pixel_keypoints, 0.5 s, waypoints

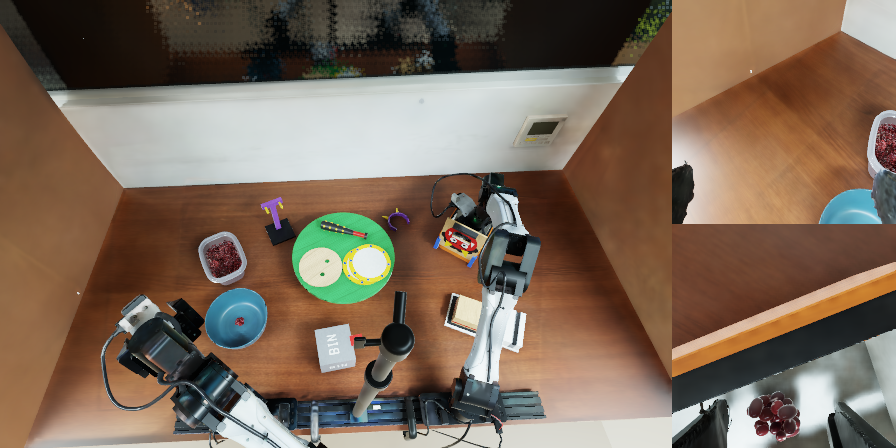R 408 20 1168, -12 35 93, 84 -46 28, 45. L -351 192 688, -70 -20 69, 61 -67 42, 90. Camera 1012, -2 -55 -83

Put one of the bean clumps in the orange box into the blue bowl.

R643487499620514501632502498 L342692500341615502292687498
